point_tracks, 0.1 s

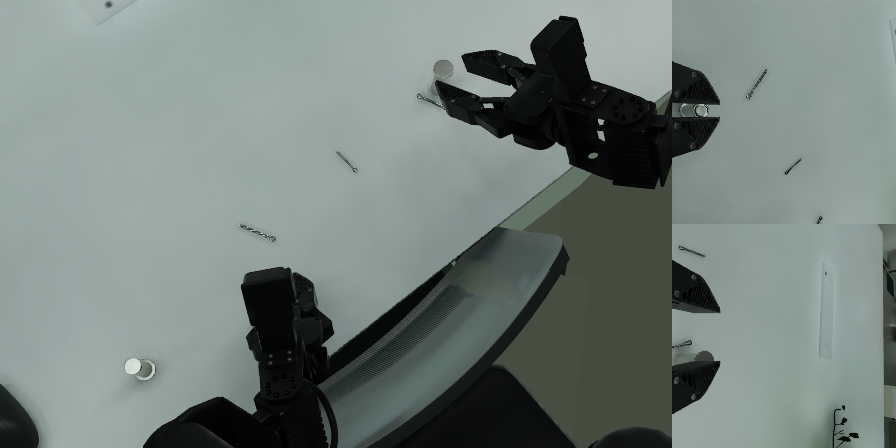R 151 -182 947, -61 -39 69, 69 -69 23, 46. L -55 76 933, -5 -46 89, 98 -18 -3, 13. Camera 1002, 0 -25 -97
0: (538.3, 101.7, 0.865)
1: (442.5, 91.8, 0.940)
2: (477.8, 57.0, 0.955)
10: (290.3, 347.4, 0.826)
11: (303.7, 284.8, 0.932)
12: (276.4, 289.8, 0.933)

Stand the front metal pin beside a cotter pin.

0: (542.6, 103.3, 0.842)
1: (443.4, 94.2, 0.916)
2: (479.4, 59.1, 0.933)
10: (284.7, 343.2, 0.821)
11: (294.7, 280.2, 0.926)
12: (278.5, 283.8, 0.927)
